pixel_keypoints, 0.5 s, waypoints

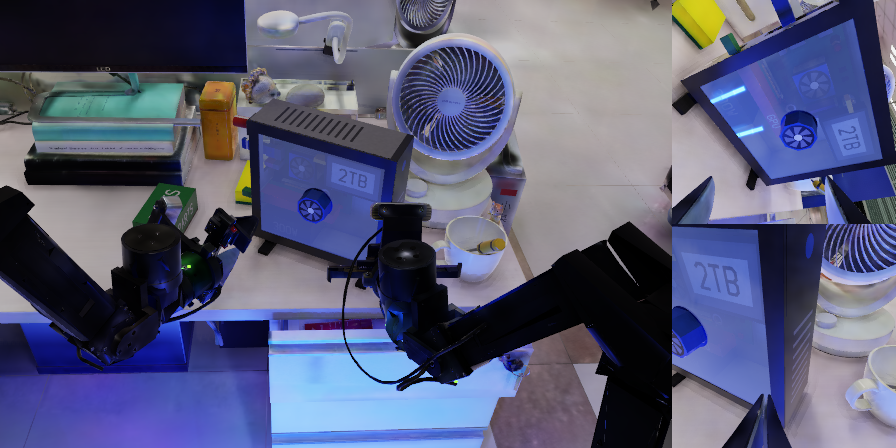R 69 27 854, -8 -46 88, 100 1 9, 0. L -128 20 850, 48 -41 78, 46 -64 -61, 66. Camera 699, 5 -77 -64

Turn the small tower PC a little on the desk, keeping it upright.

R564600499543528499557528499 L386573541446472524440535523
